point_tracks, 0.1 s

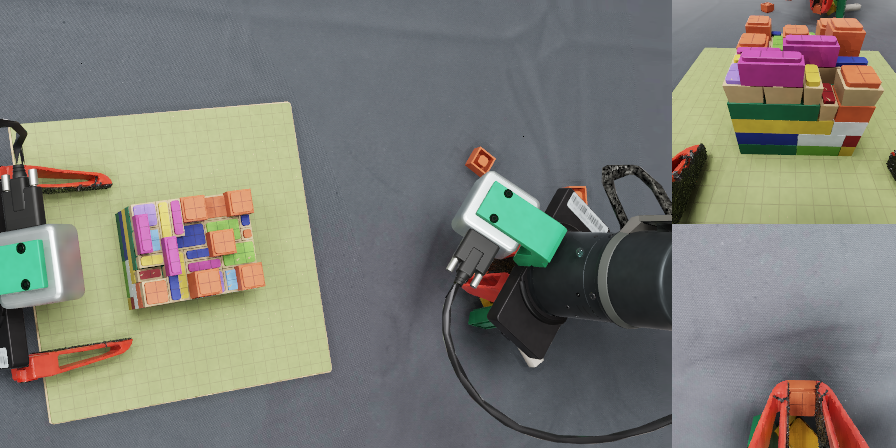R 108 37 787, -55 -1 84, 51 -80 32, 14. L -153 26 692, 72 -6 69, 14 99 -6, 98. Camera 704, 39 -11 -91
0: (607.4, 284.8, 0.686)
1: (472.2, 294.3, 0.781)
2: (494.1, 256.1, 0.792)
10: (-86.5, 284.1, 0.609)
11: (110.5, 356.3, 0.688)
12: (86.5, 174.7, 0.695)

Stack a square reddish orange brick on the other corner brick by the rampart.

0: (616.5, 279.5, 0.677)
1: (482.8, 280.5, 0.774)
2: (495.7, 258.1, 0.781)
10: (-89.5, 289.2, 0.613)
11: (106.1, 359.5, 0.694)
12: (81.1, 179.4, 0.700)
